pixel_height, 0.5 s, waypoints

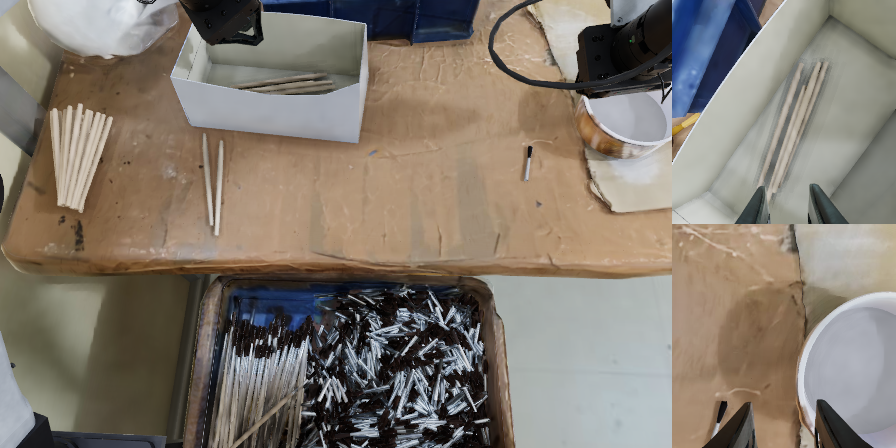R 295 449 370, 4 93 37, 99 -8 8, 31. L -111 420 430, 30 91 27, 51 9 -86, 21. Camera 553, -2 92 39, 100 2 0

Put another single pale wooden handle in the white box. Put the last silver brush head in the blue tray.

R552139063487529509501 L207081131509425491501
